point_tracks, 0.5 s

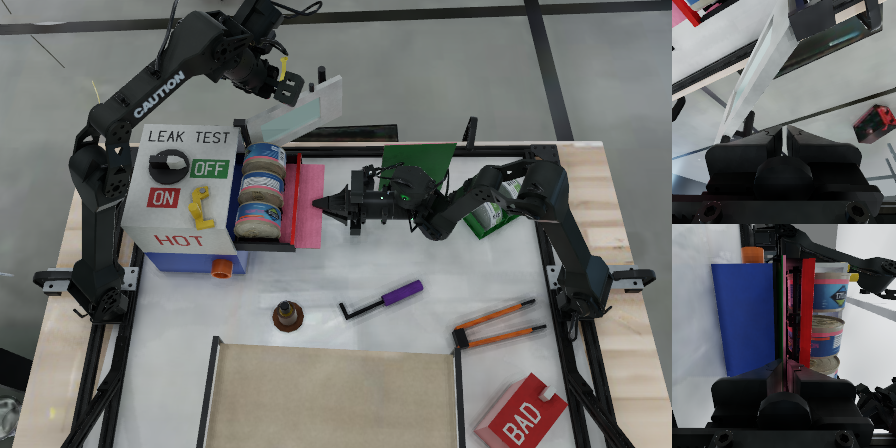R -34 -37 1030, -100 -1 2, -1 -44 -90, 3. L -132 -261 999, 21 1 98, -90 -39 20, 0. Camera 1034, -1 -43 -90
0: (379.6, 206.2, 1.027)
1: (318.7, 208.0, 1.040)
2: (318.2, 202.6, 1.020)
10: (242.8, 68.3, 0.881)
11: (262.4, 85.2, 1.001)
12: (271.6, 88.7, 0.997)

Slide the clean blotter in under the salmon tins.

0: (373.5, 206.4, 1.029)
1: (312.7, 207.6, 1.040)
2: (312.2, 202.8, 1.022)
